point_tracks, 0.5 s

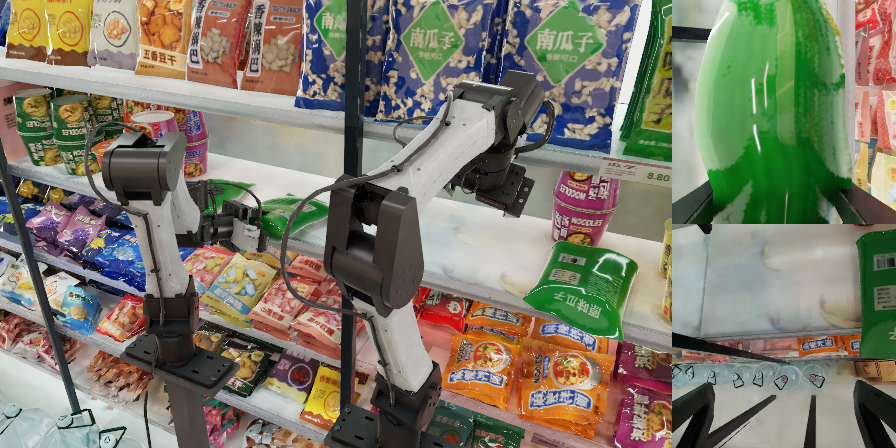R 234 -40 874, 13 40 91, 88 38 -30, 91. L -167 -3 1202, 71 -8 70, -15 95 26, 47. Camera 605, 0 -88 -47
0: (488.6, 162.9, 0.765)
1: (447.6, 187.5, 0.890)
2: (512.3, 212.4, 0.857)
10: (215.7, 227.1, 1.118)
11: (260.2, 236.8, 1.211)
12: (263.7, 208.5, 1.194)

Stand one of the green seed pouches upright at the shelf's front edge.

0: (488.6, 162.8, 0.765)
1: (448.0, 187.5, 0.890)
2: (512.2, 212.2, 0.857)
10: (215.2, 212.3, 1.109)
11: (261.0, 212.7, 1.197)
12: (262.3, 201.8, 1.189)
